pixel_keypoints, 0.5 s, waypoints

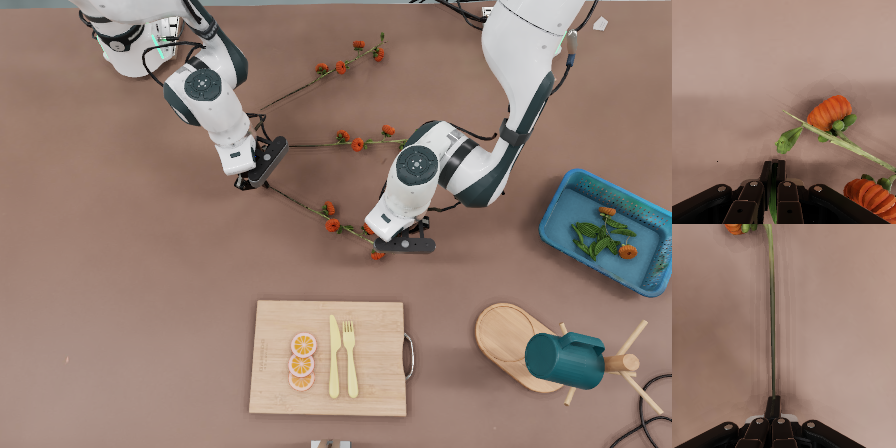R -178 -101 1151, 18 43 88, -54 80 -28, 1. L 144 21 1096, 3 34 94, -100 -3 4, 9. Camera 1059, -2 -34 -94

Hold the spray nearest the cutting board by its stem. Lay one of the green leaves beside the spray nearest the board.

R412399500430437499427443501 L566487500556514500565515500
